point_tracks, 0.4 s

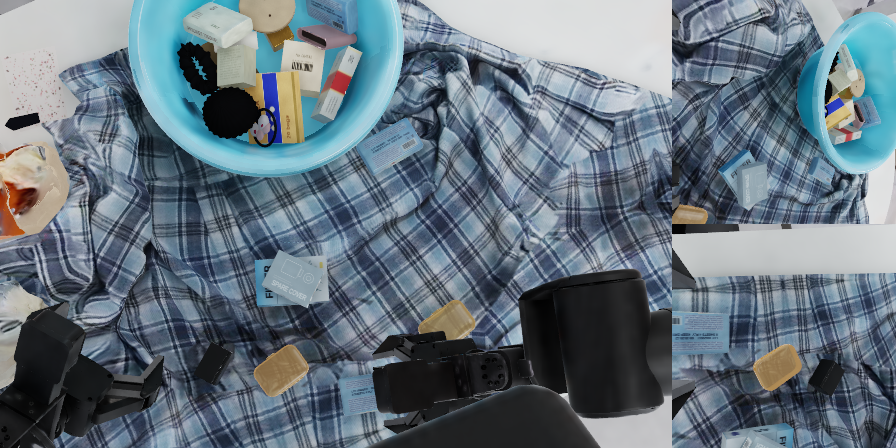R 61 185 998, -57 24 79, -15 -97 19, 68. L -227 111 927, 34 -47 81, 88 46 -10, 106. Camera 1093, 0 -20 -98
0: (462.8, 376.6, 0.904)
1: (396.8, 427.7, 0.990)
2: (383.9, 349.3, 1.007)
10: (50.3, 403.1, 0.829)
11: (171.3, 358.9, 0.921)
12: (67.8, 301.4, 0.933)

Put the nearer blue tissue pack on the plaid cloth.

0: (443.1, 381.5, 0.943)
1: (381.3, 430.9, 1.028)
2: (368.9, 355.1, 1.045)
10: (50.4, 403.1, 0.829)
11: (171.4, 359.0, 0.921)
12: (67.8, 301.3, 0.933)
